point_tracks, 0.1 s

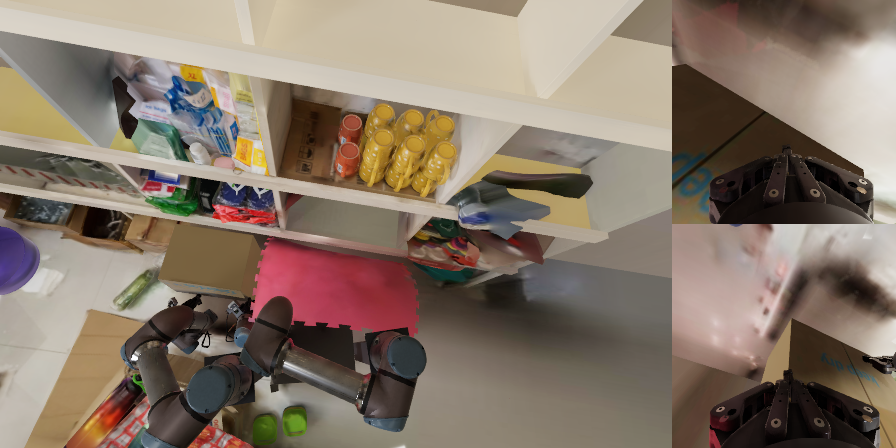R -440 388 1620, -18 -30 94, -95 29 -9, 0. L -766 401 1778, 13 -39 91, -92 29 26, 0. Camera 1923, 7 -35 -93
0: (247.4, 313.9, 1.508)
1: (251.3, 299.9, 1.621)
2: (247.5, 301.1, 1.620)
10: (186.5, 309.7, 1.668)
11: (197.1, 296.4, 1.780)
12: (200.0, 295.6, 1.775)

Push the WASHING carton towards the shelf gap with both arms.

0: (245.8, 313.5, 1.515)
1: (249.8, 299.6, 1.628)
2: (246.0, 300.8, 1.626)
10: (188.0, 309.4, 1.681)
11: (198.5, 296.2, 1.793)
12: (201.5, 295.4, 1.787)
